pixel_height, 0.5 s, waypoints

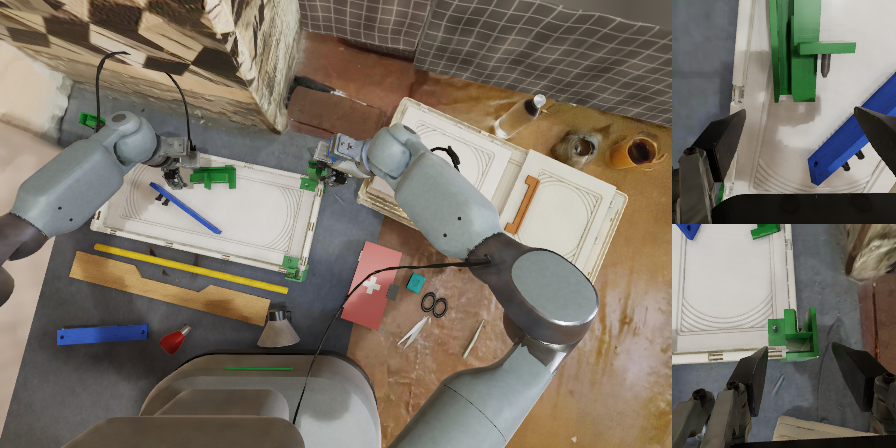R -48 927 222, -48 87 11, 22 -1 98, 53. L -439 1034 243, -2 100 0, 3 1 -100, 85. Camera 1137, -2 100 9, 100 2 0

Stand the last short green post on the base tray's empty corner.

R323168210500500500501 L197175032499500498501
